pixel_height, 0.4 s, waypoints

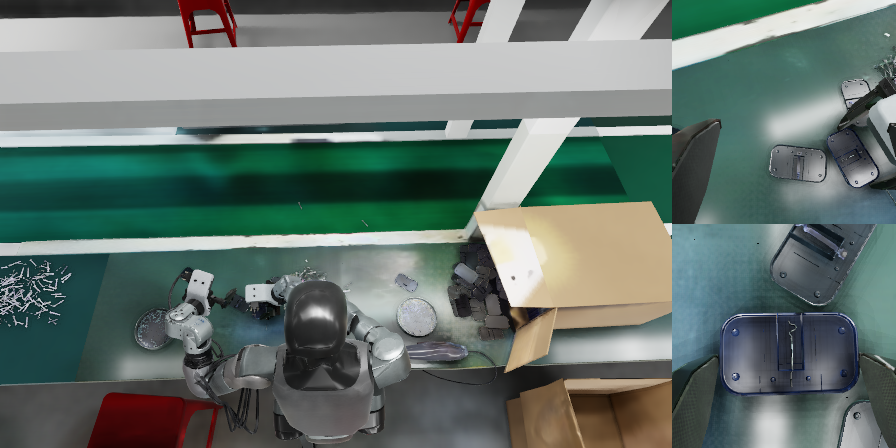R -218 1140 363, -57 82 -6, -9 1 100, 68. L -305 982 366, 29 60 75, 94 -2 -35, 82. Camera 1158, 0 87 49, 100 0 0

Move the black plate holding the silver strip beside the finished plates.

R262306016500501500513 L220286176500500500501
